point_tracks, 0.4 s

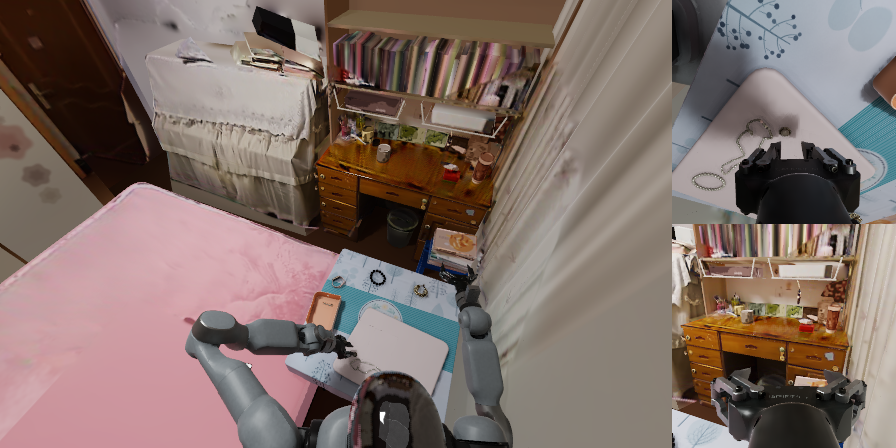R 510 170 1232, 12 -57 82, 99 6 -10, 102. L 71 543 1232, 55 45 70, -24 -72 65, 30. Camera 1332, -3 -66 -75
0: (461.2, 284.0, 1.134)
1: (440.0, 262.3, 1.238)
2: (469.3, 264.5, 1.226)
10: (337.2, 346.0, 1.147)
11: (350.9, 344.6, 1.248)
12: (354.1, 356.2, 1.215)

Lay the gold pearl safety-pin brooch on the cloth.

0: (461.2, 284.0, 1.134)
1: (440.0, 262.3, 1.238)
2: (469.2, 264.5, 1.226)
10: (325.5, 321.6, 1.175)
11: (339.1, 323.1, 1.276)
12: (341.3, 334.2, 1.243)
